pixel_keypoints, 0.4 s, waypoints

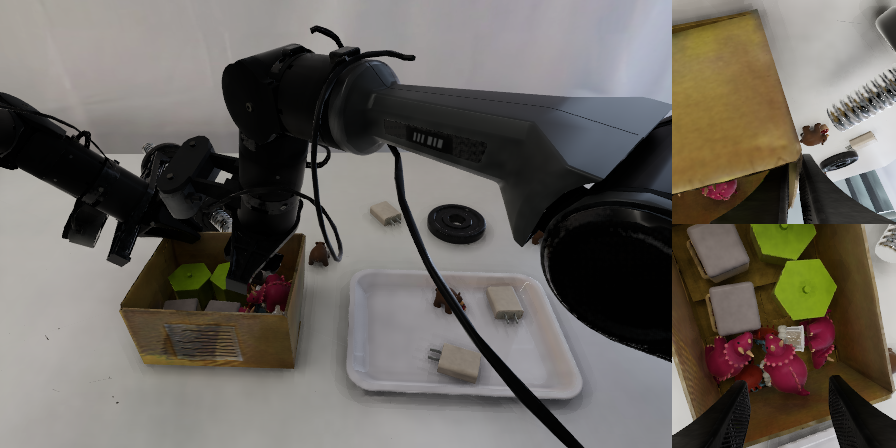R -83 36 501, -18 59 78, 24 -75 62, 46. L -195 10 592, 67 48 57, 5 -80 60, 6. Camera 457, -1 -80 -60

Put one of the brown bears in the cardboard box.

R603437537556564543579511528 L267440500356502498352521503
